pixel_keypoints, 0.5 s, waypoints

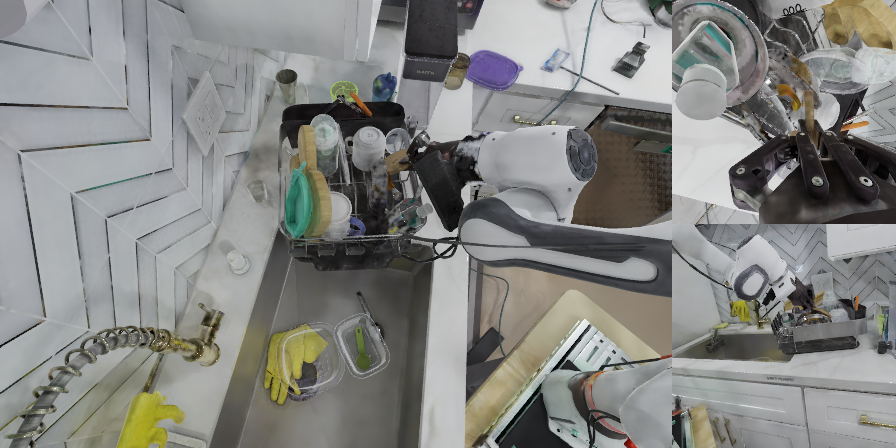R 155 -131 724, -48 -12 87, -51 -77 -39, 12. Camera 765, 0 -45 -89

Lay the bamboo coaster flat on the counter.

R612409504572419501568408507
